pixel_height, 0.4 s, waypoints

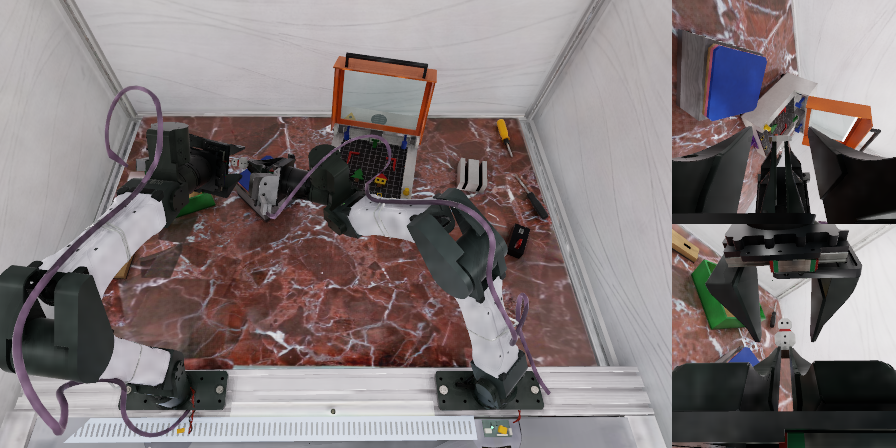R -167 662 530, -95 2 30, 16 -81 56, 9. L -205 661 541, 19 57 80, 18 -82 54, 57. Camera 857, 1 86 51, 100 -1 0

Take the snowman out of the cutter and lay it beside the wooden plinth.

R252166195500500500491 L237162193497499500501
